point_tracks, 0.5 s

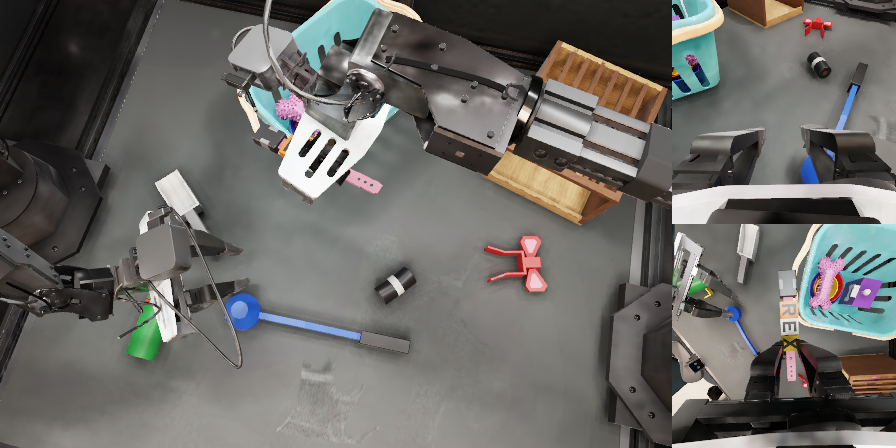R -7 -66 541, -17 21 96, 54 -80 27, 25. L -126 55 632, 79 -5 61, 28 92 -29, 43. Camera 700, -1 -29 -96
0: (352.1, 118.0, 0.425)
1: (318.7, 179.8, 0.534)
2: (341.0, 148.0, 0.547)
10: (140.8, 278.5, 0.559)
11: (243.0, 290.8, 0.623)
12: (231.9, 244.3, 0.642)

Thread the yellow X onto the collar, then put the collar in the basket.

0: (333.6, 74.9, 0.453)
1: (323.2, 112.0, 0.573)
2: (340.3, 110.0, 0.573)
10: (140.8, 278.4, 0.559)
11: (243.1, 291.2, 0.623)
12: (231.8, 243.9, 0.642)
